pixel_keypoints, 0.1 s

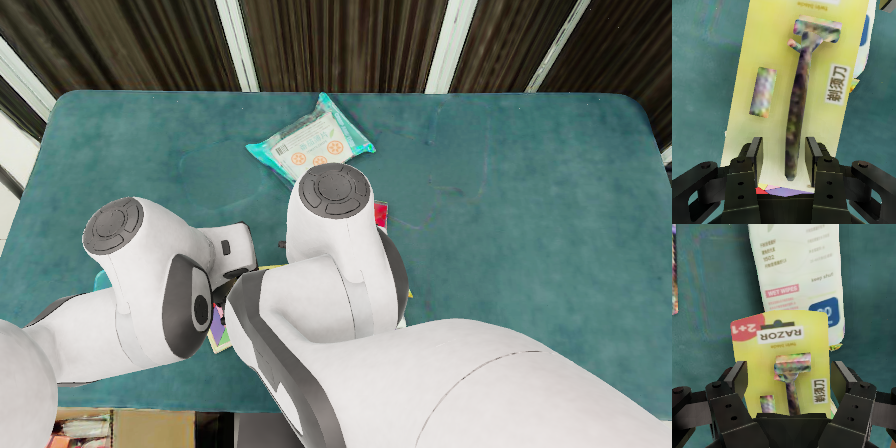R -39 97 725, -11 40 91, -4 91 -40, 64. L -157 115 756, 22 35 91, 28 87 -40, 32. Camera 849, -1 -41 -91

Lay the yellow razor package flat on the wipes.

R480556515473552513469631510 L374575500409609509407593492
